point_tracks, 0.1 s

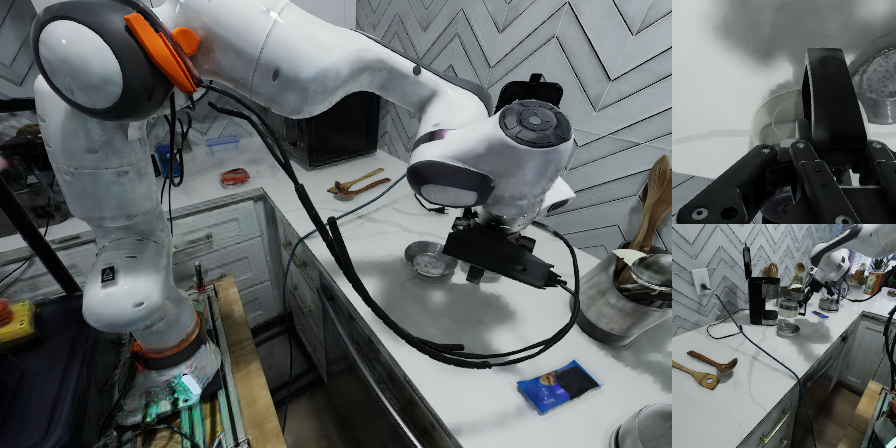R 304 58 578, 28 49 83, -82 -32 47, 29. Camera 515, -2 -82 -57
0: (495.3, 223.9, 0.479)
1: (497.5, 257.0, 0.567)
2: (472.0, 248.3, 0.590)

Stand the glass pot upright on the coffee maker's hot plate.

0: (497.5, 213.2, 0.510)
1: (492.5, 244.5, 0.603)
2: (482.4, 241.1, 0.613)
